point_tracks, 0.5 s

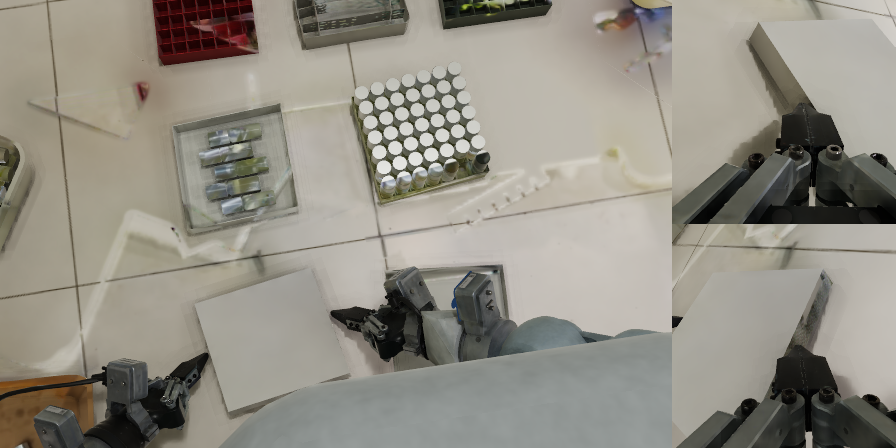R 1 116 1178, -76 -11 64, 60 -48 64, 0. L -168 170 1166, 49 -49 72, 84 4 -54, 0. Camera 1208, 0 -20 -98
0: (413.2, 331.7, 1.101)
1: (332.0, 318.6, 1.172)
2: (341.5, 310.2, 1.184)
10: (142.2, 419.0, 1.079)
11: (209.2, 359.3, 1.160)
12: (197.2, 357.4, 1.171)

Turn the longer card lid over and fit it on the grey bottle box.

0: (402.8, 316.7, 1.109)
1: (327.0, 322.2, 1.185)
2: (336.9, 316.3, 1.199)
10: (142.3, 398.4, 1.089)
11: (215.4, 357.2, 1.176)
12: (204.6, 357.8, 1.188)
